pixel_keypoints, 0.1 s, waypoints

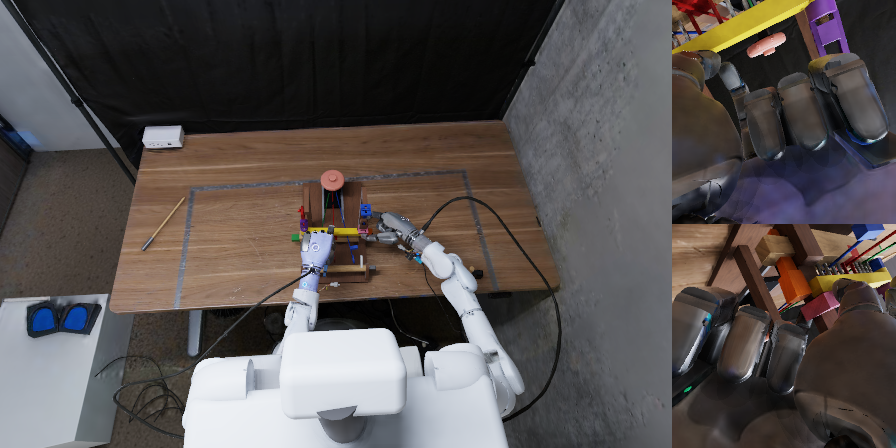R 89 21 1348, -77 28 57, 1 90 -44, 25, tips -60 -149 235, -58 -183 236, -27 -148 136, -6 -149 133, 15 -156 127. L -9 35 1321, 18 -25 95, -21 -95 -21, 1, tips -47 167 223, -47 174 223, -23 156 128, -5 159 123, 14 165 116. Camera 1304, 0 -48 -87

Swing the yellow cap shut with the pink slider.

R558493500527498502527521499t499502501m500500500 L490534500497514501498519499i500500500r500500500
